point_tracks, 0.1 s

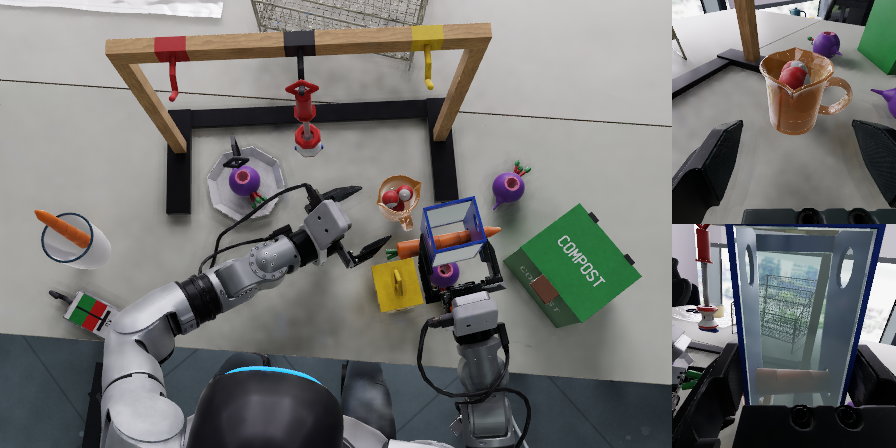R 142 15 781, -22 -97 6, 97 -23 -6, 60. L 50 -14 922, 84 -41 35, 50 84 -23, 79. Camera 927, 0 -25 -97
0: (472.9, 331.0, 0.774)
1: (418.6, 243.6, 0.783)
2: (481.7, 229.0, 0.779)
10: (299.5, 249.3, 0.880)
11: (387.4, 243.3, 0.911)
12: (352.7, 187.1, 0.934)

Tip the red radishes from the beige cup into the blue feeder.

0: (473.1, 331.1, 0.774)
1: (434.9, 239.9, 0.782)
2: (465.6, 232.8, 0.780)
10: (303.3, 250.3, 0.881)
11: (390.4, 242.7, 0.914)
12: (354.7, 186.3, 0.934)
